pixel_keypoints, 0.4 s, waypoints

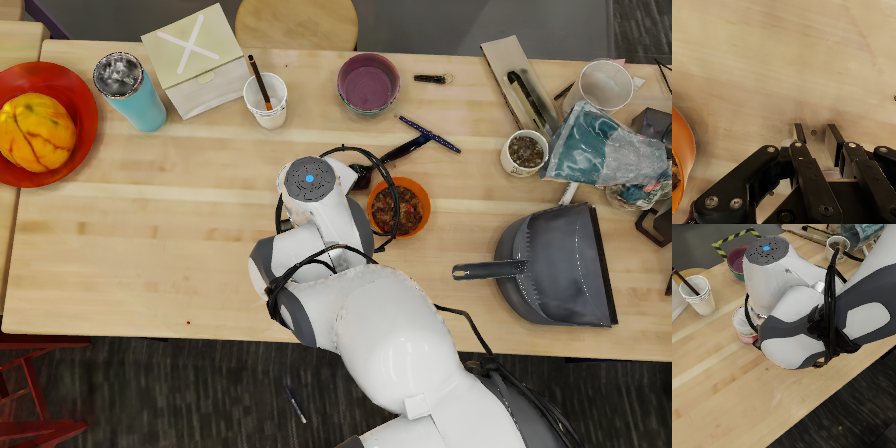R -35 13 1142, 0 22 98, -98 18 -4, 24. Camera 1130, 0 -22 -98

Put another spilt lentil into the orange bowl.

R480490500487510499476512500
